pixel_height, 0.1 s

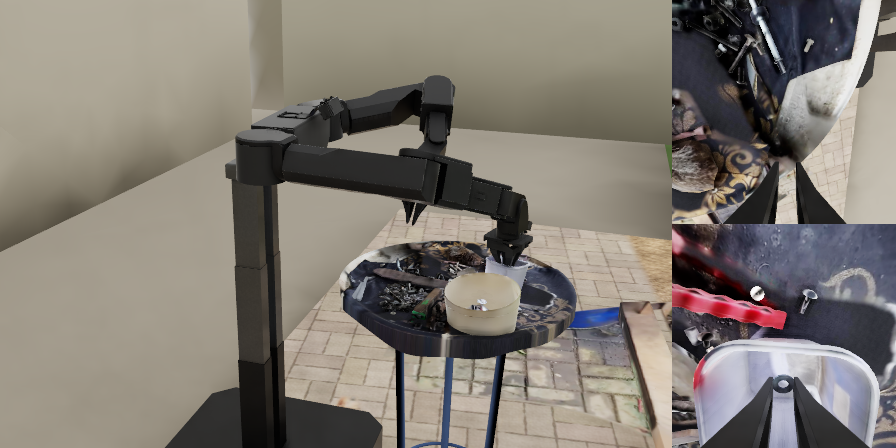R 418 736 1691, 4 100 2, 77 -2 -64, 15. L 202 680 1894, -20 98 3, -89 -20 41, 13. Base. Camera 790, 0 34 94, 100 0 0

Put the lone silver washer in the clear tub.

R507270053500501500515 L408223109505511504501 B500500500
